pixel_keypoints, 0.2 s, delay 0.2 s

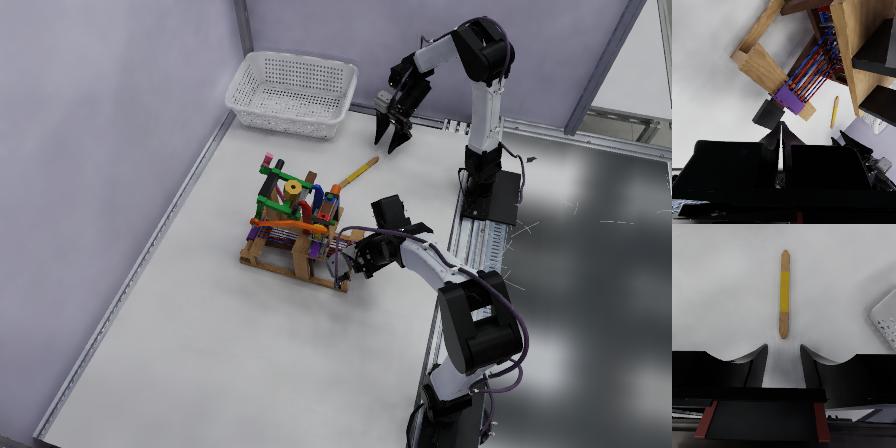R 135 -225 1414, -60 79 11, -70 -59 40, 45. L 72 64 1155, -47 21 86, -42 -91 -1, 0. Camera 1074, -1 -57 -82

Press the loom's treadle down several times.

R573331499556392494537372497 L560527500529536500533547500
